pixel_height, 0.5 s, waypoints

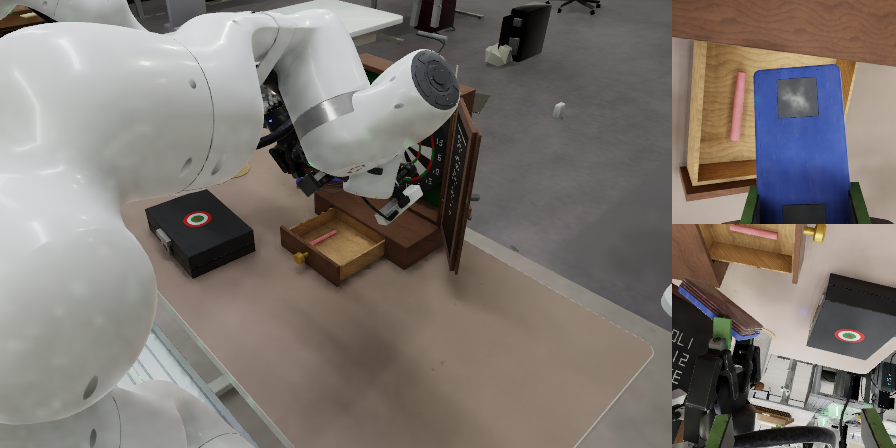R -21 433 757, -37 69 62, -68 26 -69, 72. L -45 554 932, 41 86 -31, 72 -51 -46, 51. Camera 720, 0 58 82, 100 0 0

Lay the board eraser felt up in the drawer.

R323173286500500500501 L303174191462479503460
